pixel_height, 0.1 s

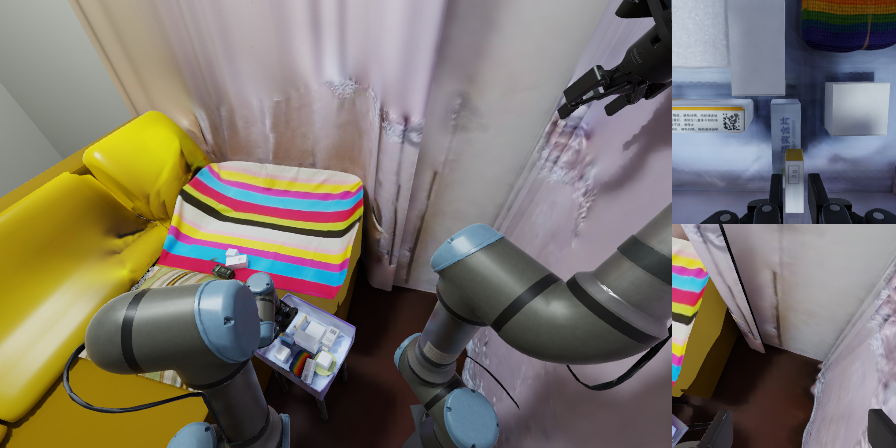R 457 247 524, -4 87 48, 100 0 8, 87. L -246 1008 466, 0 100 0, -48 0 -88, 20. Camera 977, -2 71 71, 100 3 0

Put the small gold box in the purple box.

R583114729500500500501 L276325002500500500501
